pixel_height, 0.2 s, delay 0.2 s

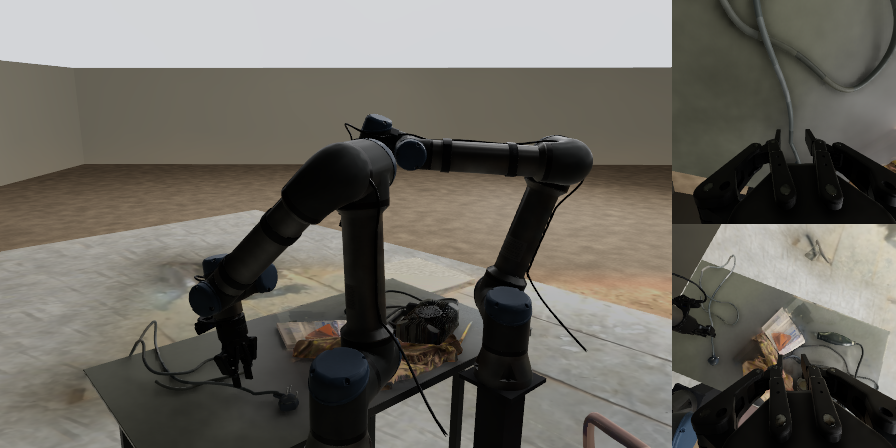R 30 360 1494, -28 94 20, 48 -5 88, 30. L -236 700 1203, 18 98 -10, 50 0 87, 40. Camera 743, 0 24 97, 100 0 0

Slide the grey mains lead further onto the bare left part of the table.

R346222383500500500501 L246389018500499500499
